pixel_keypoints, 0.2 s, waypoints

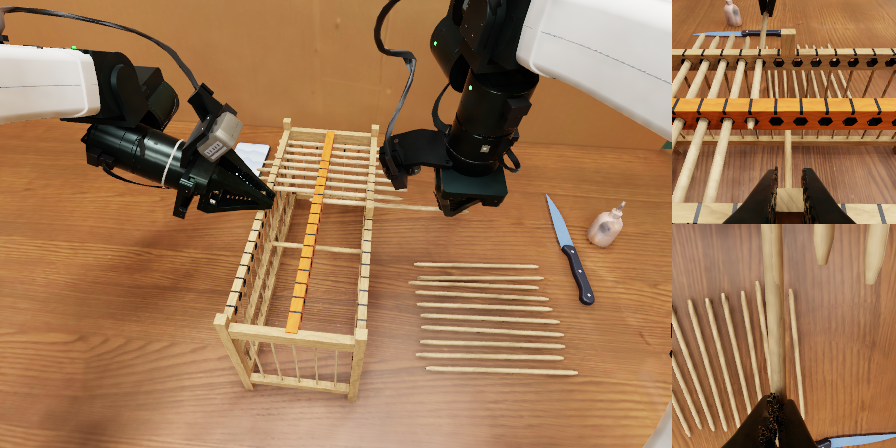R 148 -23 484, 2 56 83, 10 -83 56, 5. L -92 -33 472, 90 35 26, -11 75 -65, 12. Camera 523, 2 -66 -75

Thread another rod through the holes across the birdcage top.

R626366501601482504599463498 L332407512425474519429457503
